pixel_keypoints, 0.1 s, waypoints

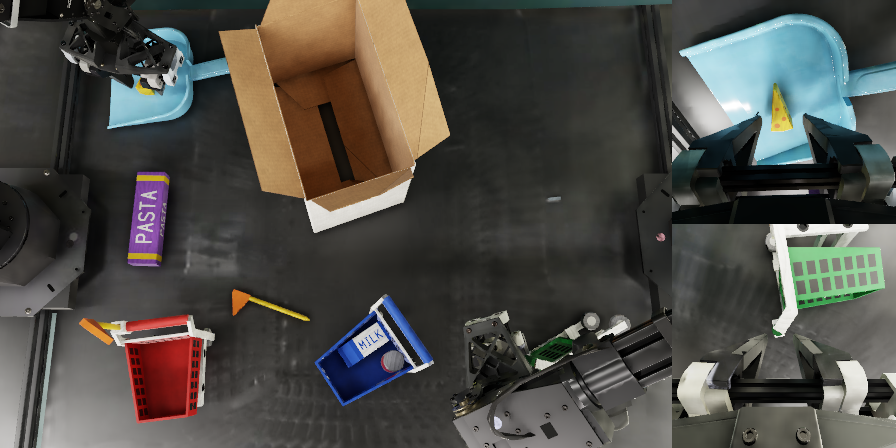R 221 172 708, 44 -7 90, 32 94 -9, 28. L -281 -210 857, 4 23 97, 97 24 -10, 42. Camera 802, -3 -24 -97

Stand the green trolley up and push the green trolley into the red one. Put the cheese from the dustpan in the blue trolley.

R665754527678674521693735521 L276233510331306508289290508
